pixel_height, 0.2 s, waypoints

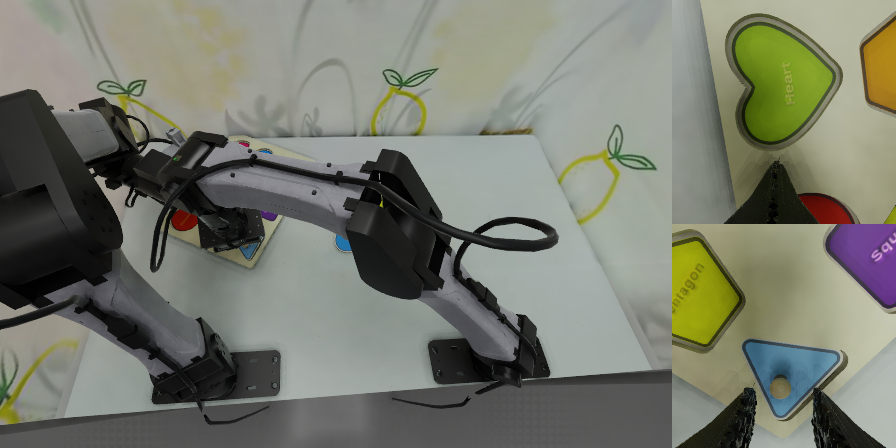R -158 539 251, 0 99 13, 96 -3 26, 33. L -291 554 360, 20 94 28, 85 -2 -52, 0. Camera 578, 3 88 47, 100 -4 0

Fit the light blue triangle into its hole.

R247233075501500501502 L189197017499500502500
